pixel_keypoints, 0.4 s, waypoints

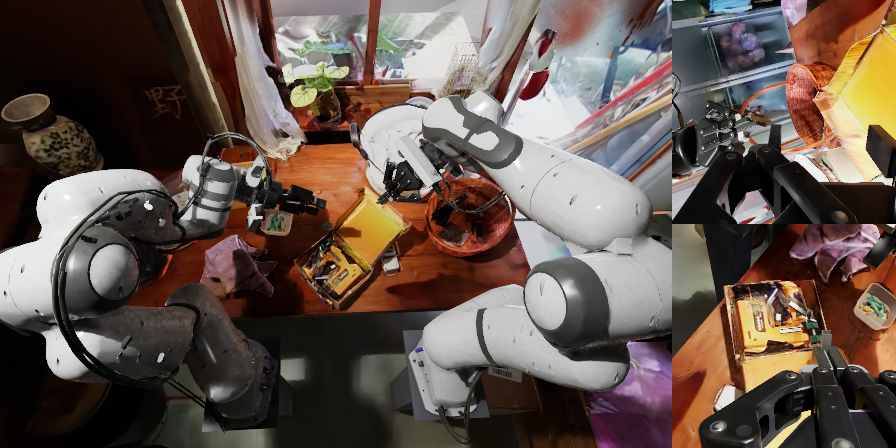R 126 -65 963, -61 58 54, -53 -80 26, 6. L -43 -41 978, 93 27 26, -33 25 91, 70. Camera 1105, 0 -50 -87

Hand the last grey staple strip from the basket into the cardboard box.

R564430508523464481522456482 L435469513481482481480459480
